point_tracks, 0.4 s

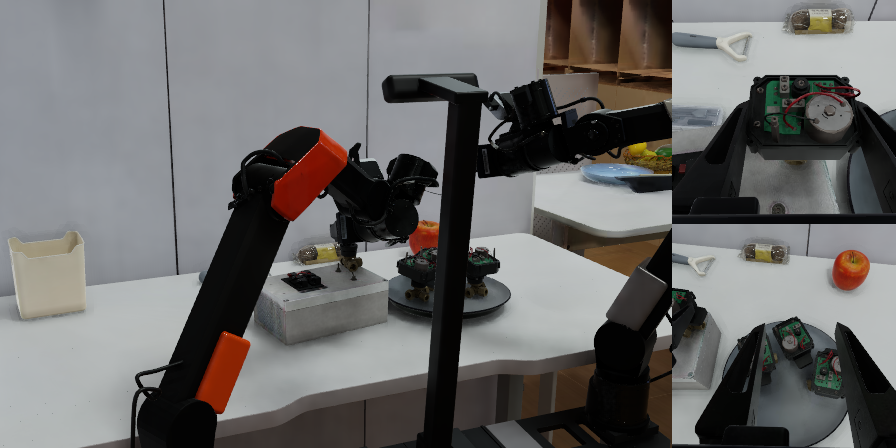R 230 -94 1383, -49 12 87, 86 -13 50, 44. L 27 8 1412, -34 9 94, 93 -11 34, 64. Camera 528, 0 -96 -26
0: (524.7, 153.8, 1.279)
1: (460.1, 169.3, 1.367)
2: (490.1, 165.7, 1.399)
10: (379.5, 222.1, 1.299)
11: (375.1, 226.0, 1.426)
12: (328.9, 231.7, 1.397)

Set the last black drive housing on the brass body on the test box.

0: (524.7, 153.8, 1.279)
1: (459.9, 169.1, 1.367)
2: (490.2, 165.5, 1.399)
10: (379.7, 227.7, 1.302)
11: (371.9, 231.9, 1.427)
12: (332.7, 236.7, 1.402)
